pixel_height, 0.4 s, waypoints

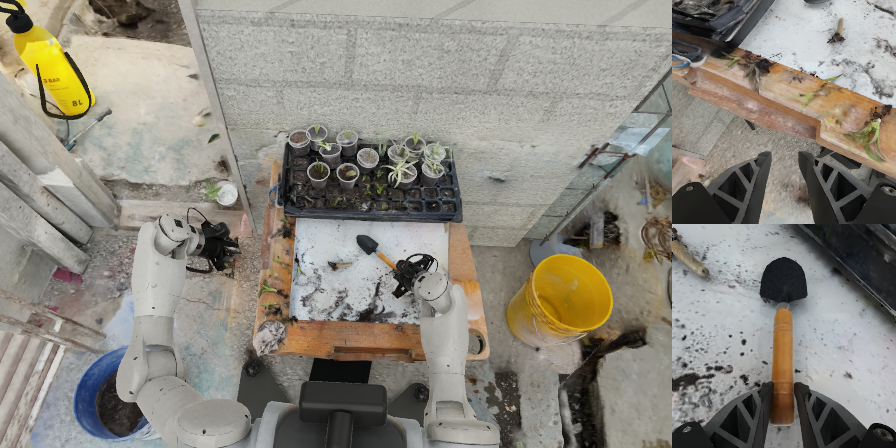R 207 1269 517, -33 74 59, 66 -27 71, 17. L -267 1160 530, 51 83 23, 40 0 -92, 22. Camera 1296, 1 88 47, 100 -2 0

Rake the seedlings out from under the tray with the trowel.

R415278024498561502483 L235250136500500500501
